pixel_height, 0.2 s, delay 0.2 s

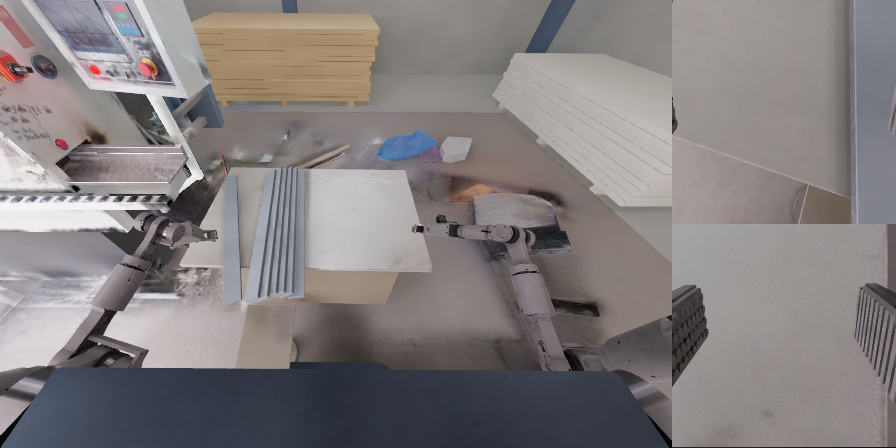R 337 683 560, -24 74 63, 97 25 8, 62. L -501 696 509, -15 88 46, 95 0 31, 81. Base. Head 0 49. Camera 793, 0 76 65, 100 -1 0

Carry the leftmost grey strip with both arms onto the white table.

R422230109500500500502 L201242097 B520498499
